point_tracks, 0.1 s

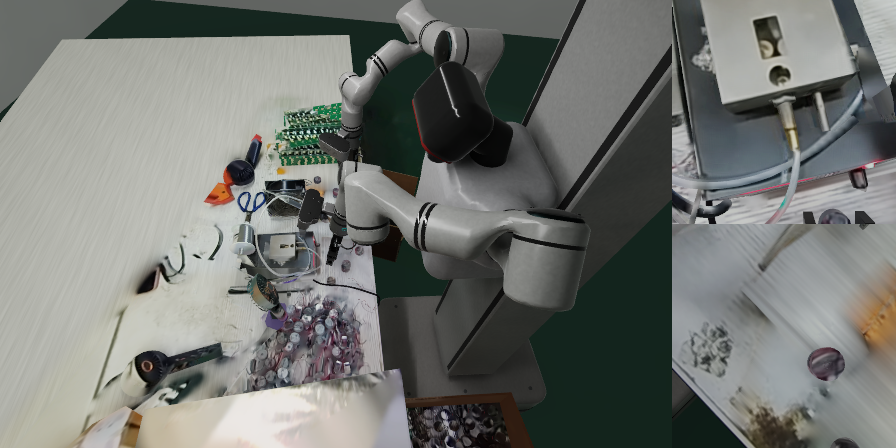R 42 -150 1259, 0 61 79, -75 -52 40, 36. L -12 84 1077, -17 57 81, 20 -78 59, 36. Camera 924, 0 -61 -79
0: (350.6, 147.7, 1.164)
1: (356.2, 180.8, 1.248)
2: (342.6, 172.3, 1.270)
10: (339.5, 230.3, 0.981)
11: (333.7, 246.4, 1.094)
12: (329.4, 263.6, 1.061)

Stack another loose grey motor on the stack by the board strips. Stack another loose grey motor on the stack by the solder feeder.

0: (350.1, 148.2, 1.164)
1: (351.2, 178.5, 1.256)
2: (346.4, 175.4, 1.264)
10: (340.1, 230.9, 0.982)
11: (333.0, 252.3, 1.085)
12: (331.4, 258.4, 1.073)
